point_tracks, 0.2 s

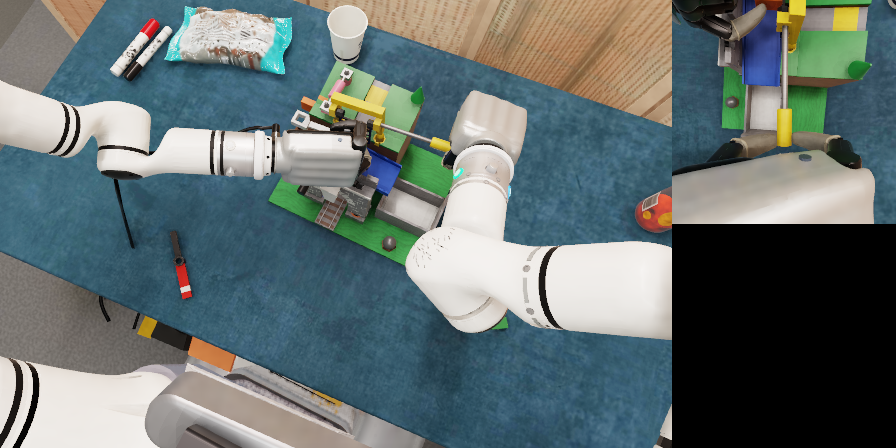R 162 -107 626, -25 18 95, 37 -89 27, 13, tips -4 78 123, -2 117 129, -9 86 77, -27 86 72, -46 90 69. L 20 -130 667, 38 -56 74, 90 41 -16, 10, tips -2 79 132, 0 115 138, 10 86 85, 28 87 81, 46 93 78. Camera 767, 0 -30 -95
0: (502.5, 112.4, 0.512)
1: (447.3, 158.2, 0.622)
2: (454.3, 138.8, 0.631)
3: (-0.004, 0.078, 0.123)
4: (-0.002, 0.117, 0.129)
5: (-0.009, 0.086, 0.077)
6: (-0.027, 0.086, 0.072)
7: (-0.046, 0.090, 0.069)
10: (316.1, 175.8, 0.579)
11: (358.3, 141.3, 0.664)
12: (340.3, 133.8, 0.669)
13: (-0.002, 0.079, 0.132)
14: (0.000, 0.115, 0.138)
15: (0.010, 0.086, 0.085)
16: (0.028, 0.087, 0.081)
17: (0.046, 0.093, 0.078)

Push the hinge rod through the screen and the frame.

0: (506.3, 113.4, 0.512)
1: (452.2, 155.0, 0.623)
2: (456.6, 143.1, 0.629)
4: (-0.002, 0.116, 0.129)
10: (316.0, 175.8, 0.579)
11: (355.3, 140.1, 0.665)
12: (343.3, 135.1, 0.668)
13: (-0.002, 0.078, 0.132)
14: (0.000, 0.114, 0.138)
